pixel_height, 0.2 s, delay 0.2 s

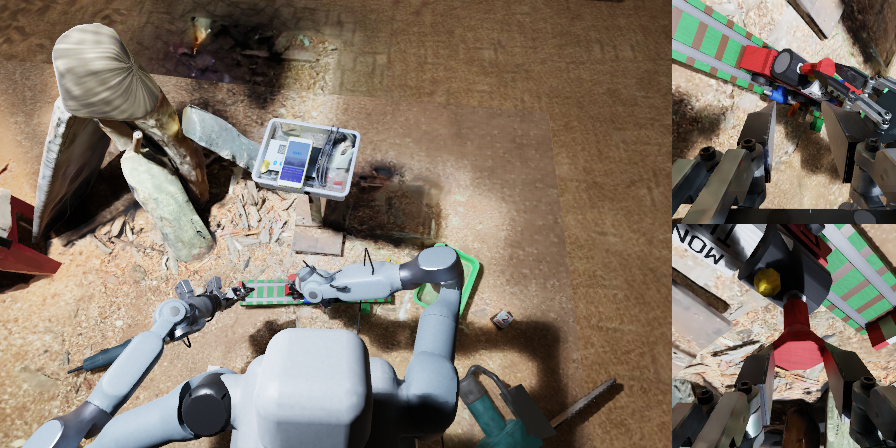R -155 1353 372, -36 88 32, -70 -2 -72, 31. L -284 1249 297, 49 77 41, 68 -63 37, 30. Camera 1568, 0 92 40, 100 0 0

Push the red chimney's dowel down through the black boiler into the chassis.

R293278213500500499469 L250292319500500500501
